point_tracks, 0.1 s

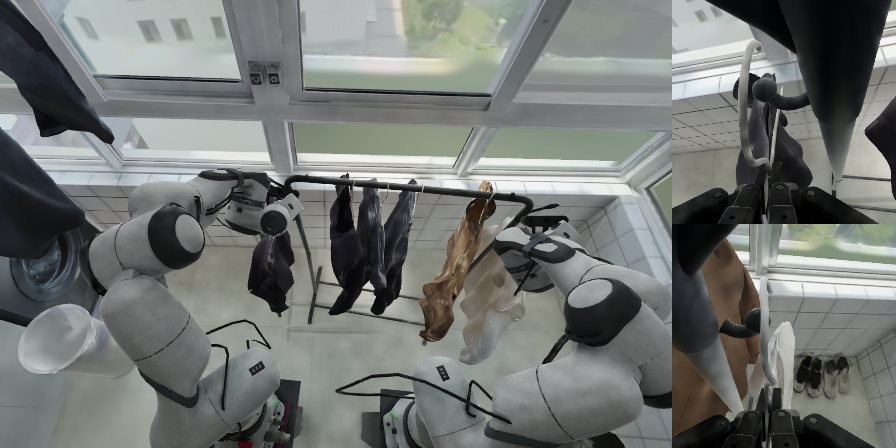R 643 45 1202, 16 -14 98, 99 1 -17, 6. L -212 -44 1277, -13 -12 98, 98 16 14, 5. Camera 2218, 2 -48 -88
0: (537.8, 243.9, 1.085)
1: (519.9, 237.1, 1.204)
2: (527.9, 237.2, 1.200)
10: (276.3, 215.0, 1.159)
11: (281.1, 212.5, 1.279)
12: (274.2, 211.4, 1.276)

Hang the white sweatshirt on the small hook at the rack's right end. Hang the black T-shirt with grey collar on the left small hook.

0: (533.4, 243.8, 1.083)
1: (517.3, 236.9, 1.202)
2: (523.6, 237.1, 1.199)
10: (280.1, 215.6, 1.162)
11: (283.0, 212.5, 1.281)
12: (277.5, 211.7, 1.278)
